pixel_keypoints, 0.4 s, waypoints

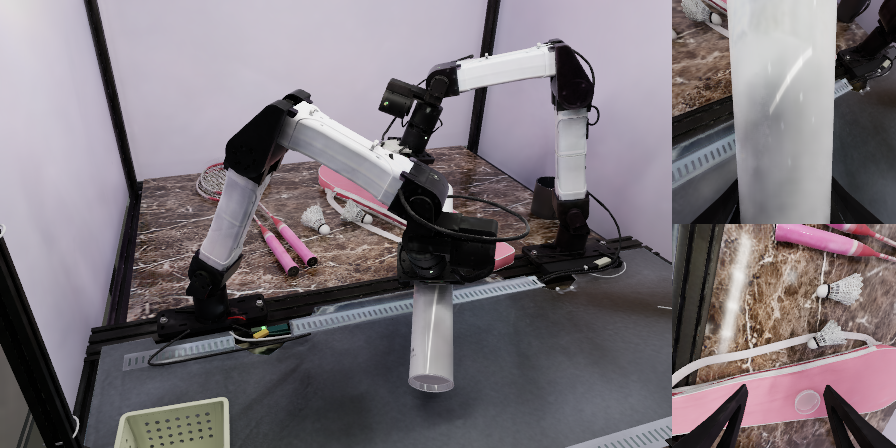R 140 -96 1125, -31 82 49, -54 -57 62, 74. L 172 88 856, 26 35 90, 96 -5 -27, 62. Camera 618, 0 -87 -49

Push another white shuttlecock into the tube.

R558370536545453529538420547 L591545500619574501576575499
